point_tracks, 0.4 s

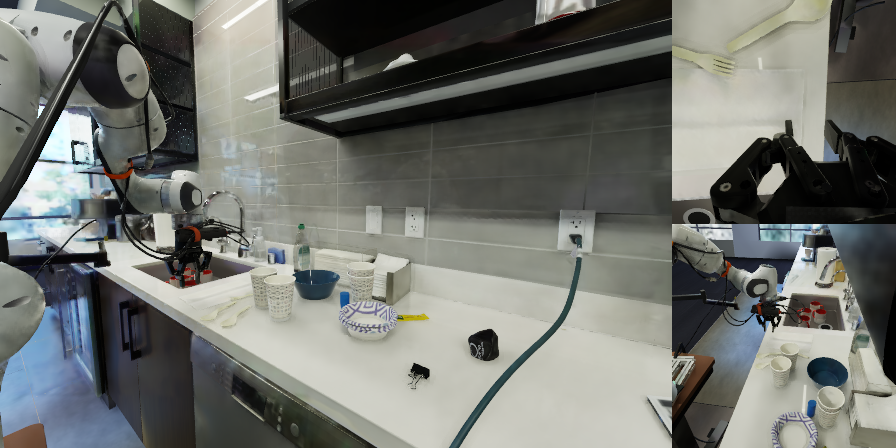R -466 185 820, -1 100 8, -63 6 -78, 38. Camera 347, 0 -99 -10
0: (188.5, 244.7, 0.810)
1: (199.6, 279.8, 0.843)
2: (180.0, 284.1, 0.797)

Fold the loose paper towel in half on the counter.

0: (189.1, 247.7, 0.832)
1: (200.0, 281.6, 0.866)
2: (181.3, 286.0, 0.821)
